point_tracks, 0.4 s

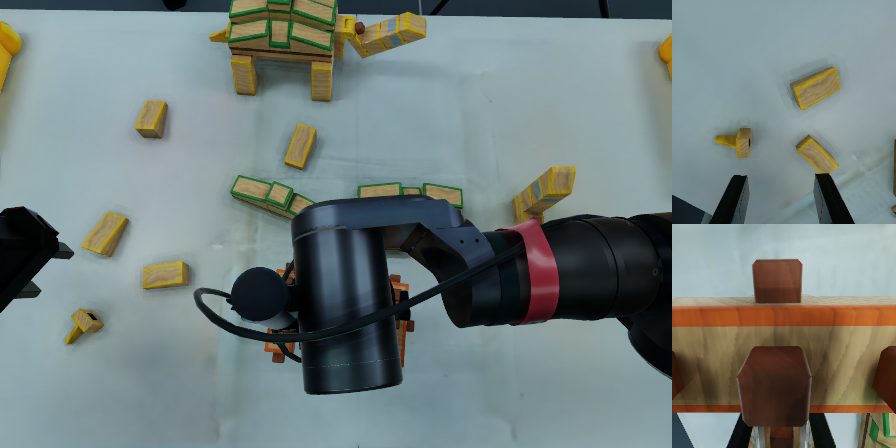R 3 117 517, -1 29 96, 12 -95 29, 31. L -346 53 494, 8 22 97, 63 -77 12, 47. Camera 623, 1 -29 -96
0: (339.7, 309.8, 0.402)
1: (335.9, 340.0, 0.509)
2: (340.6, 298.0, 0.524)
10: (-57.5, 253.9, 0.378)
11: (63.3, 247.2, 0.499)
12: (22.8, 291.3, 0.490)

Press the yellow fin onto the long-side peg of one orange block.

0: (339.3, 308.2, 0.400)
1: (337.1, 325.7, 0.512)
2: (338.9, 309.2, 0.518)
10: (-59.6, 302.6, 0.393)
11: (48.3, 274.1, 0.516)
12: (37.1, 330.4, 0.505)
